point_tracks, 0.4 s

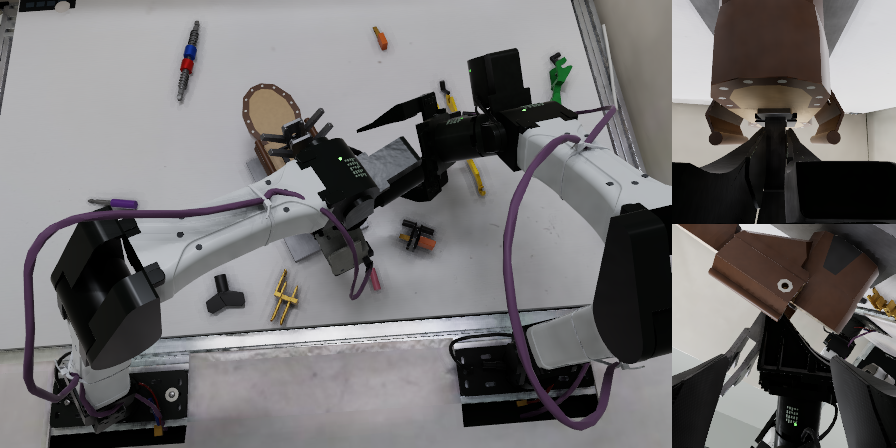R 59 -95 729, -82 7 57, 26 93 25, 86. L -45 -75 751, -22 -12 97, -89 43 -15, 16. Camera 804, -1 -33 -94
0: (455.7, 144.9, 0.661)
1: (367.8, 122.3, 0.716)
2: (385.1, 193.0, 0.743)
10: (321.4, 176.1, 0.635)
11: (294.9, 178.9, 0.748)
12: (316.6, 168.7, 0.754)

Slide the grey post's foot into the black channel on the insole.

0: (455.6, 144.8, 0.660)
1: (367.6, 122.4, 0.716)
2: (385.1, 193.1, 0.742)
10: (316.3, 164.4, 0.640)
11: (295.4, 166.5, 0.754)
12: (307.4, 161.0, 0.757)
